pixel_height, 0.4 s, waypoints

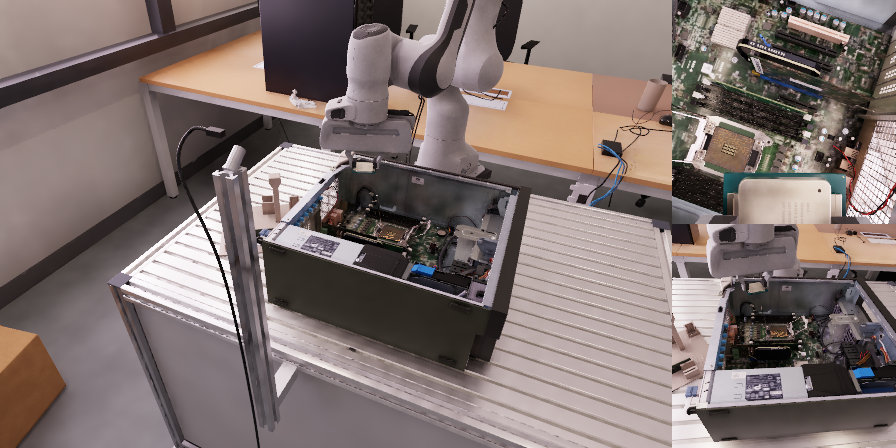R 65 484 904, 0 100 -3, -99 0 10, 38. Camera 702, 0 59 81, 100 0 0

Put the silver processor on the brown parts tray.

R329156225503438501496
